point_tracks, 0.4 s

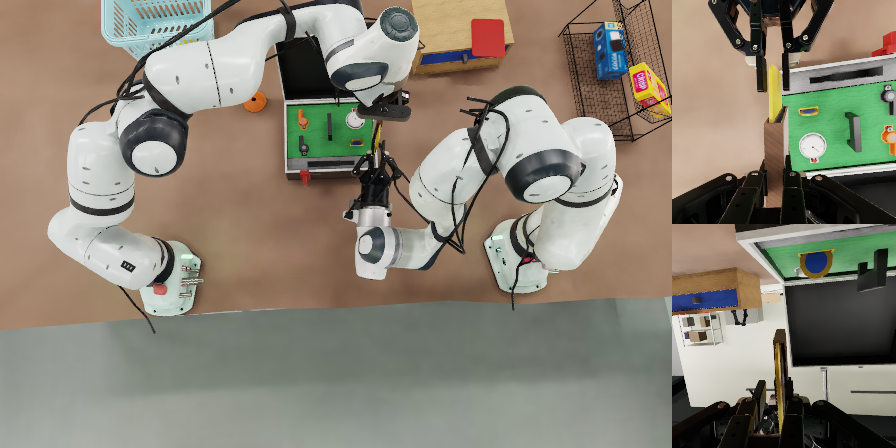R 113 -210 1071, 7 -99 12, -100 -8 -4, 23. L 116 -303 1048, 2 14 99, -100 -9 3, 17. Camera 1217, -1 -20 -98
0: (375.3, 189.7, 1.057)
1: (385.9, 146.7, 1.072)
2: (370.1, 145.3, 1.070)
10: (384.8, 86.7, 0.929)
11: (373.1, 108.2, 1.048)
12: (387.0, 109.3, 1.047)

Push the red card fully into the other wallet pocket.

0: (397.0, 199.8, 1.049)
1: (407.0, 155.7, 1.060)
2: (391.0, 155.2, 1.065)
10: (384.5, 86.0, 0.927)
11: (375.8, 107.3, 1.046)
12: (383.5, 107.9, 1.046)
